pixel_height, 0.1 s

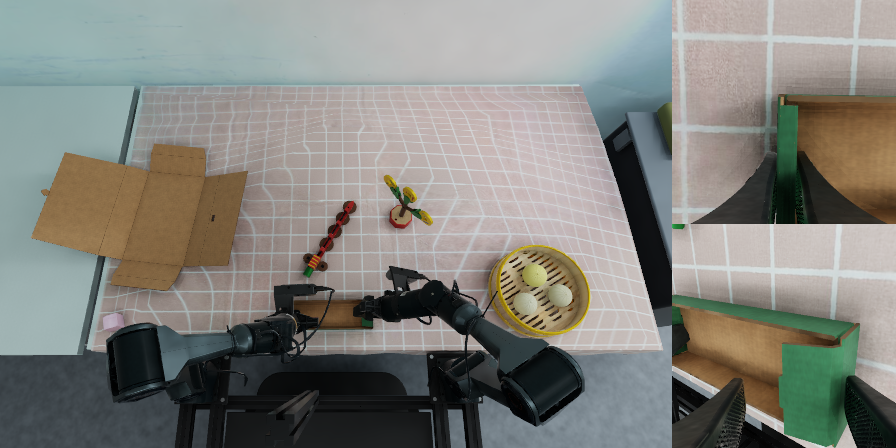R 71 966 135, -58 81 0, 81 58 2, 53. L -115 997 123, 1 97 26, 100 -2 1, 9. Camera 1016, 0 94 35, 100 0 0

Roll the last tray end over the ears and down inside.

R370313047499500504499 L291319019500502500491
